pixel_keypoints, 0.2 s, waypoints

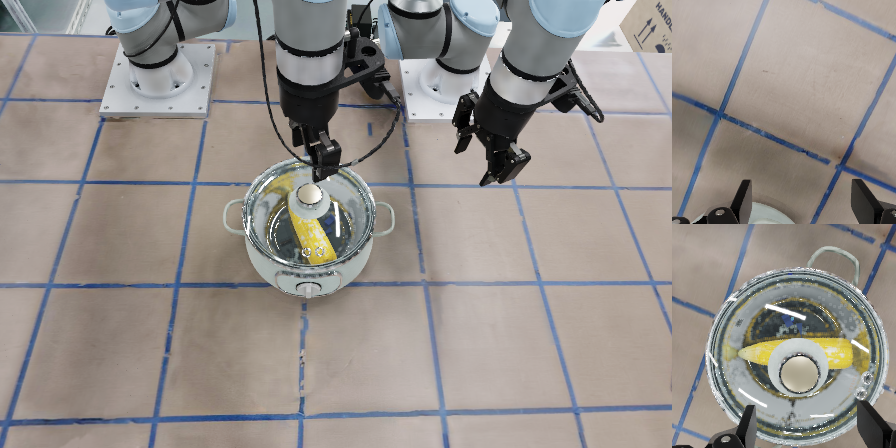R -40 -97 653, -5 49 87, 43 80 -42, 70. L 226 -97 716, -5 49 87, 43 80 -42, 70. Camera 804, 6 -49 -87

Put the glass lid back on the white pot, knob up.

done
